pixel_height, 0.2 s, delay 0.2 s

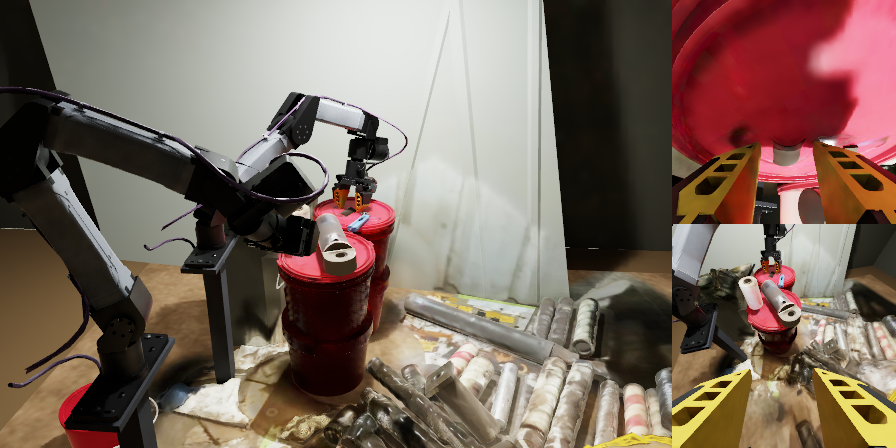R -79 381 832, 26 54 80, 95 1 -32, 55. L 41 547 1406, -13 97 -22, 84 -1 -54, 48. Camera 562, 0 39 92, 100 0 0

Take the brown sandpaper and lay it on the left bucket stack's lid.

R291238181500500500501 L355192062524496484499
